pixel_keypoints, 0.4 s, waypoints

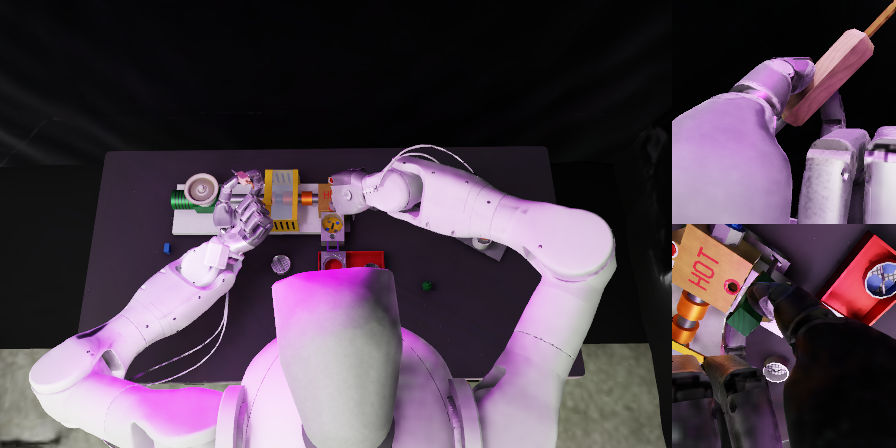R 38 -53 1182, 8 -7 99, 98 18 -7, 12, tips -45 -83 197, -44 -103 196, -28 -77 98, -6 -78 91, 12 -85 82. L -182 -92 1019, 4 -70 -71, 92 -25 29, 13, tips -43 86 192, -44 107 193, -26 79 99, -6 81 93, 13 87 83. Camera 1262, 0 -35 -94

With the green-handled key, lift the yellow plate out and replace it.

R495481503492476502501478503t501499500i499498501 L411494500411427498401431502t500500500i500500500m500500500r500500500
